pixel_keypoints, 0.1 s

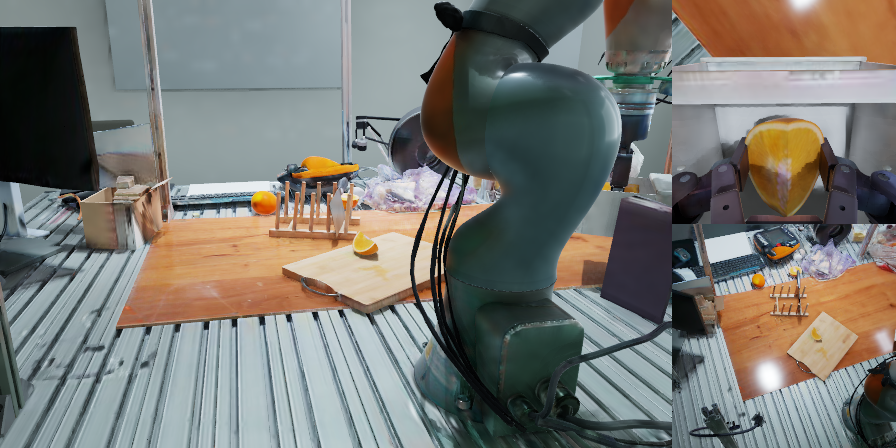R 534 -50 1021, 1 96 30, 44 -27 86, 57. Camera 407, 0 -96 -29

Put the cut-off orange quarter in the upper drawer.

R786370501777468518777461485
